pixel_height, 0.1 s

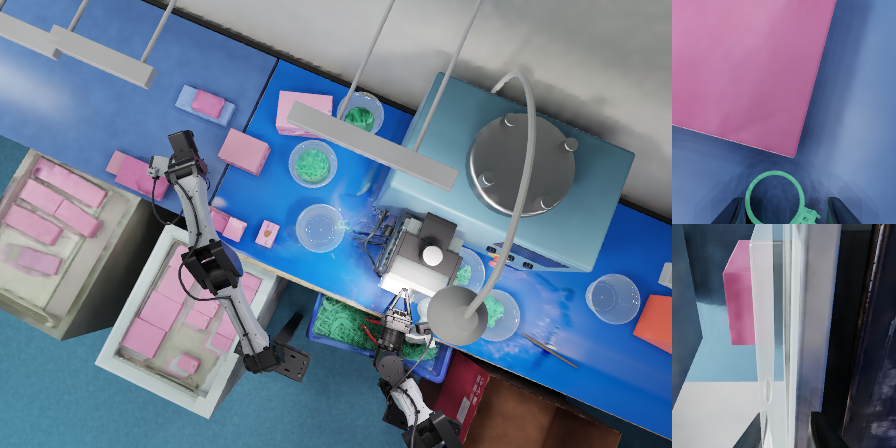R 174 1027 -77, 29 2 96, 1 100 -2, 15. L -447 1160 248, -50 86 6, 14 1 99, 30. Camera 1174, 0 100 10, 100 0 0

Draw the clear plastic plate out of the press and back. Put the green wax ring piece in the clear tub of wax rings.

R404294149501500500485 L184179012499500499487
